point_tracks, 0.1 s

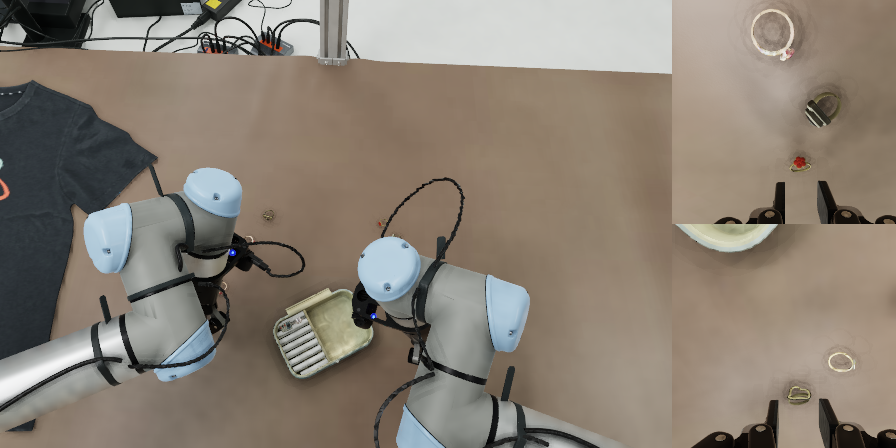R 173 193 794, 37 44 82, 29 -89 35, 31. L -257 187 790, -31 75 59, 83 51 -22, 25. Camera 844, 3 -40 -92
0: (419.9, 315.5, 0.697)
1: (431.9, 349.2, 0.785)
2: (438.3, 320.8, 0.803)
10: (196.4, 285.7, 0.719)
11: (197.7, 339.2, 0.785)
12: (177.9, 324.4, 0.795)

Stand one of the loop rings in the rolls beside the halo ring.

0: (420.8, 314.2, 0.700)
1: (434.0, 349.0, 0.787)
2: (440.0, 320.4, 0.806)
10: (196.6, 285.5, 0.720)
11: (197.6, 339.1, 0.786)
12: (177.9, 324.5, 0.795)
